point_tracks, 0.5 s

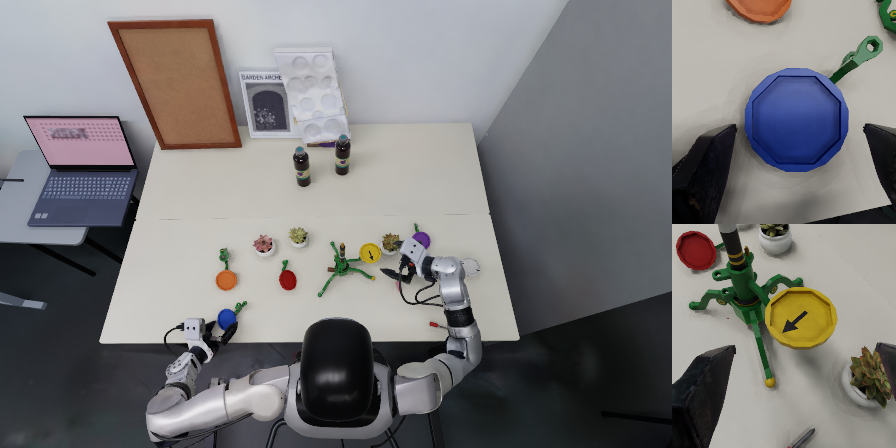R 148 90 944, -75 -13 65, 47 -79 40, 82. L -317 283 974, 32 -46 83, 92 -6 -39, 73. Camera 1030, 1 -44 -90
0: (431.0, 266.0, 0.866)
1: (382.4, 272.7, 0.924)
2: (397.6, 242.1, 0.964)
10: (195.7, 357.3, 0.875)
11: (236.9, 325.0, 0.956)
12: (210.7, 323.3, 0.992)

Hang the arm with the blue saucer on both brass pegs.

0: (430.9, 265.9, 0.866)
1: (382.2, 272.7, 0.923)
2: (397.6, 241.8, 0.964)
10: (198.5, 353.3, 0.884)
11: (238.9, 322.2, 0.967)
12: (213.7, 320.5, 1.002)
